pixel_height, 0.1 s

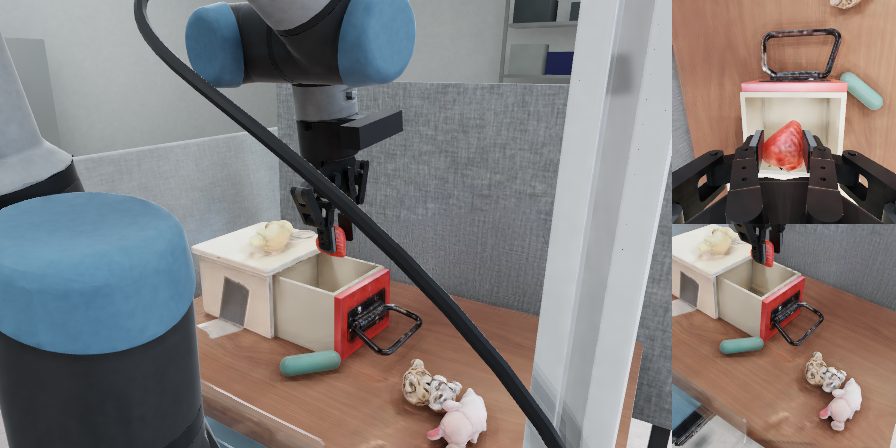R 2 210 640, 8 99 10, -60 13 -79, 33. Camera 354, 0 30 96, 100 0 0

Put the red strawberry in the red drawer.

R336232142501498500467
